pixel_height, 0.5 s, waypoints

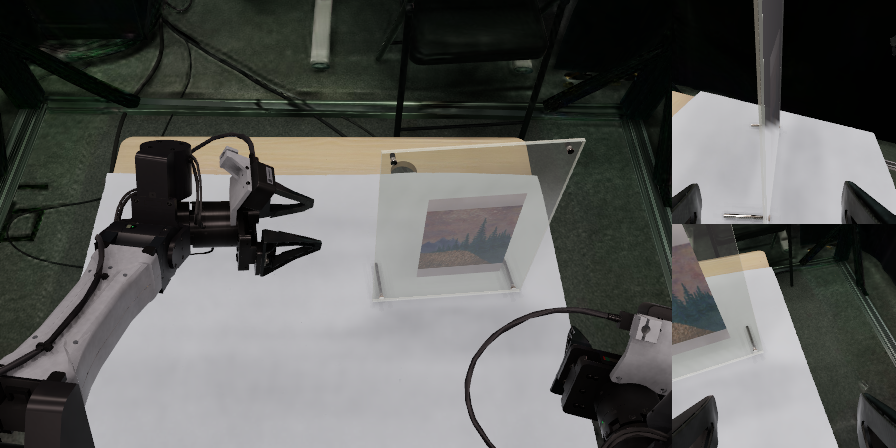R 294 601 195, 21 54 82, 97 1 -25, 69. L -42 617 361, 97 20 13, 17 -18 -97, 69. Camera 849, 0 86 50, 100 1 0

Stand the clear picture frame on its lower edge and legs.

R606345247500500500499 L306222231500499501499
